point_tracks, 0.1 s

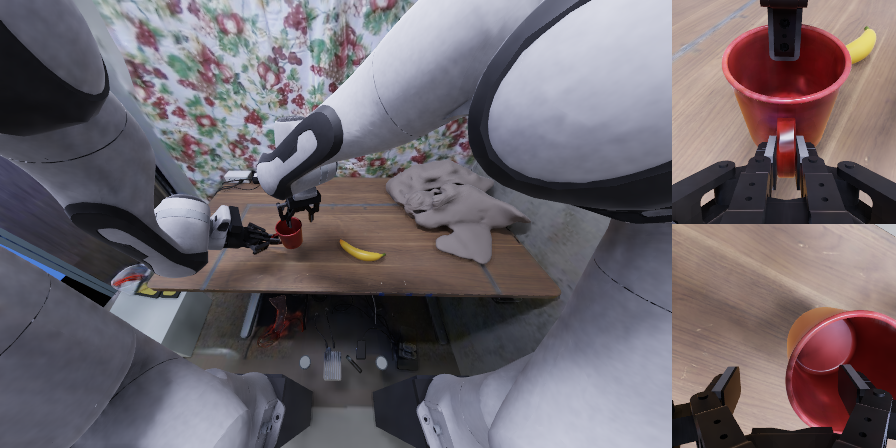R -126 -10 663, -7 71 70, -90 26 -35, 66. L -220 54 659, 73 13 67, 46 64 -62, 12. Camera 641, 0 -70 -72
0: (297.8, 193.3, 0.578)
1: (311.9, 218.2, 0.678)
2: (288.3, 224.5, 0.648)
10: (236.2, 236.3, 0.578)
11: (274.5, 242.5, 0.649)
12: (272.3, 236.3, 0.669)

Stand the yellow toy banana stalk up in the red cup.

0: (306.1, 187.4, 0.553)
1: (319.0, 213.6, 0.654)
2: (295.7, 221.4, 0.619)
10: (233.8, 233.8, 0.591)
11: (271.5, 240.1, 0.661)
12: (270.5, 236.1, 0.674)
